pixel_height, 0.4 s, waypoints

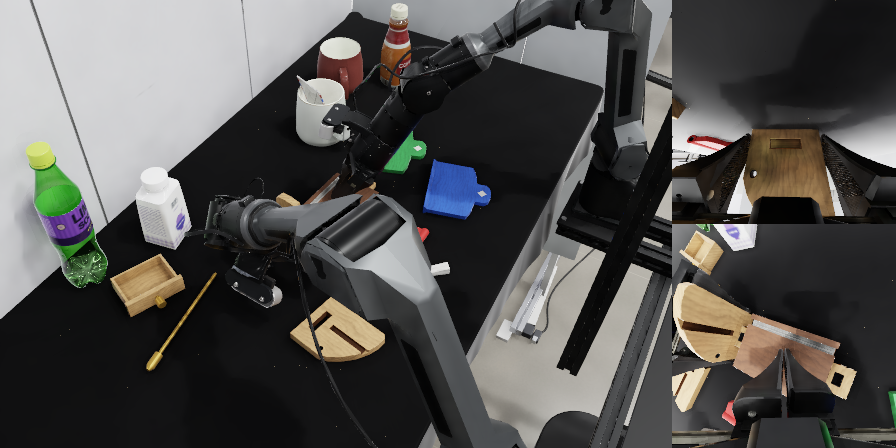R 8 735 781, -53 84 -12, 22 27 94, 0. L -53 765 692, 35 77 53, -83 -1 56, 86. Camera 787, 0 72 70, 100 0 0

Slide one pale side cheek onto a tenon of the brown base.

R345200036501499495500 L303245022501500498459
